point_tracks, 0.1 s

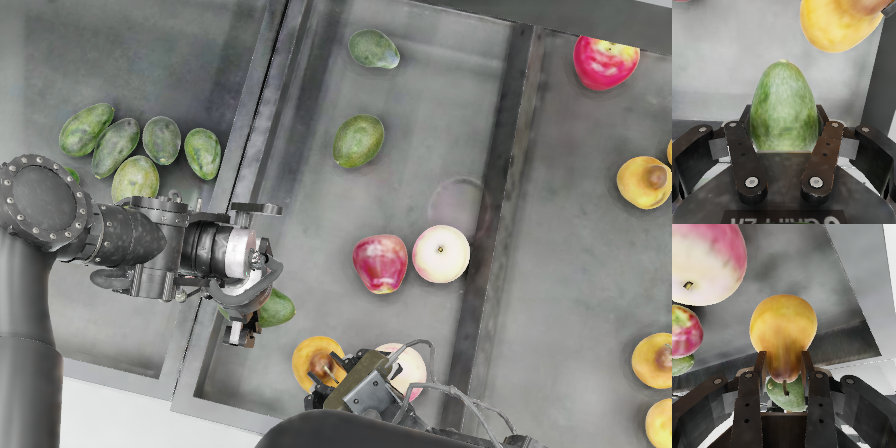R -12 188 1177, -43 -25 87, -75 63 -19, 34. L -103 109 1206, 8 31 95, -18 94 -29, 58. Camera 1297, 0 -29 -96
0: (370.3, 410.3, 1.073)
1: (342.7, 356.4, 1.182)
2: (310.8, 384.4, 1.172)
10: (241.6, 283.7, 1.093)
11: (251.6, 335.3, 1.195)
12: (264.0, 278.4, 1.218)

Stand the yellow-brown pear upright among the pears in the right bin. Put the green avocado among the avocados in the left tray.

0: (371.7, 409.1, 1.068)
1: (342.5, 356.2, 1.177)
2: (313.6, 381.5, 1.168)
10: (241.2, 278.5, 1.083)
11: (252.6, 328.0, 1.187)
12: (264.1, 274.5, 1.207)
